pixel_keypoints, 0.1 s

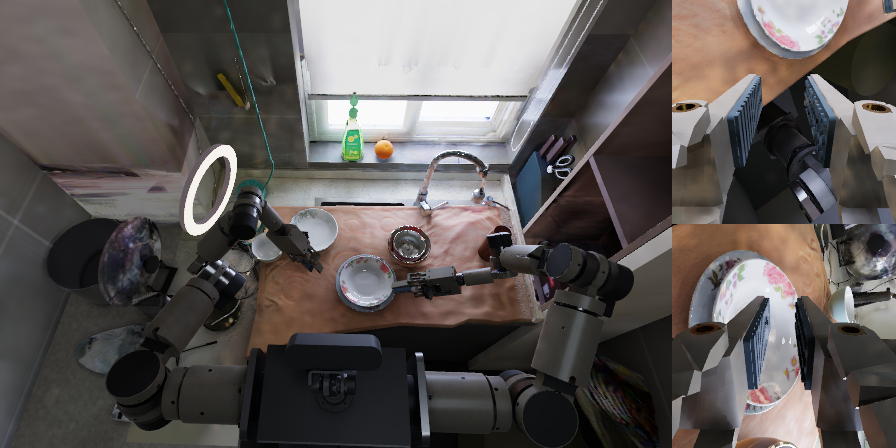R 190 195 1167, -87 20 45, -45 -71 -54, 14. L -62 124 1090, 44 60 67, 81 5 -58, 25. Camera 1238, -2 -50 -87

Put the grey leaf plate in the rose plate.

R591577517555586519552578524 L457529500486565498472563502
